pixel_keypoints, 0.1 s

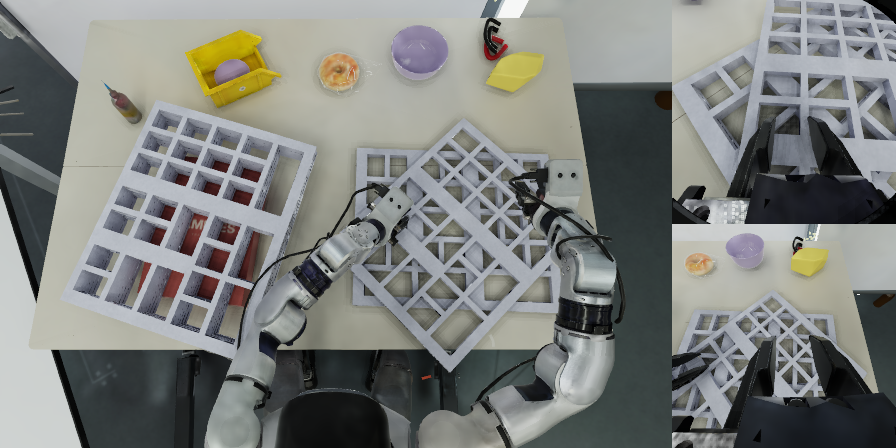R 335 -68 723, -1 -58 81, 100 -2 0, 34. L 130 -24 867, 56 -34 75, 70 68 -22, 34. Camera 880, -1 -26 -97

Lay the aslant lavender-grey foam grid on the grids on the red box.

R722502500675442500708441500 L540517501579502498559472499
